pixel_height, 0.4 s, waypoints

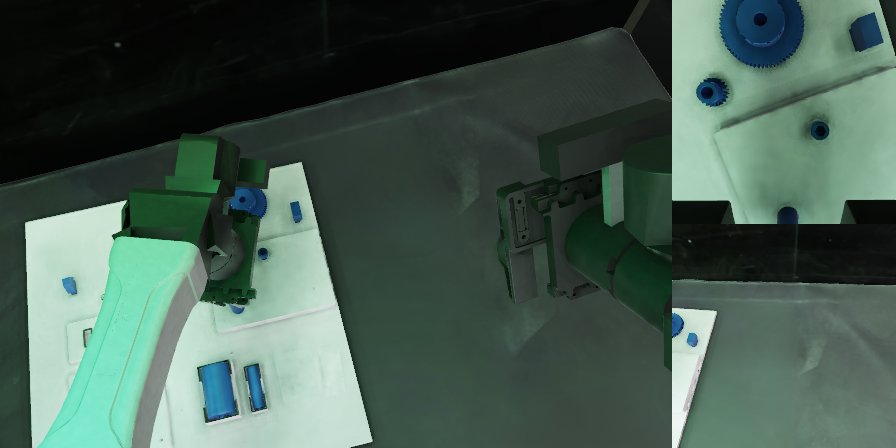R 176 520 224, -25 65 72, 95 0 33, 73. L -139 702 229, 3 97 23, 99 0 -11, 18. Camera 757, -2 91 42, 100 2 0

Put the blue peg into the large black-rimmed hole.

R540243236500500500500 L231299059500500500482
